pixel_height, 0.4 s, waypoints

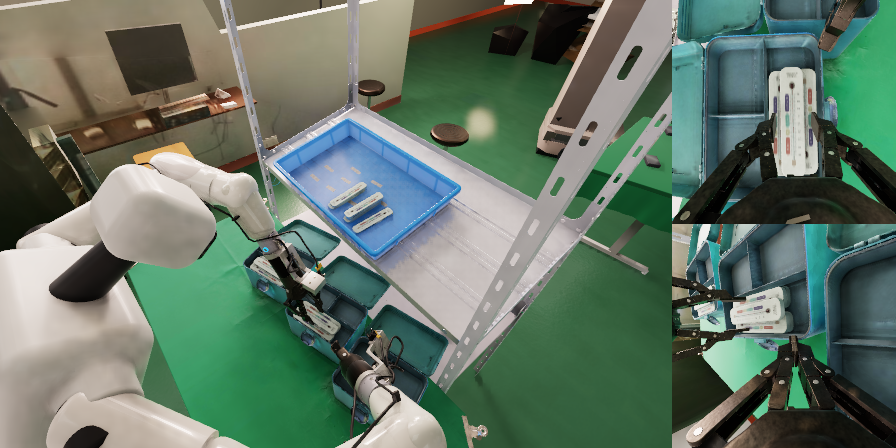R -5 905 395, -30 70 64, 55 68 -49, 0. L -62 902 491, 40 87 -28, -57 0 -82, 44. Camera 1047, 0 72 69, 100 0 0

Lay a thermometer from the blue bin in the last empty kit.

R334348145499498499500 L317293207498482498501
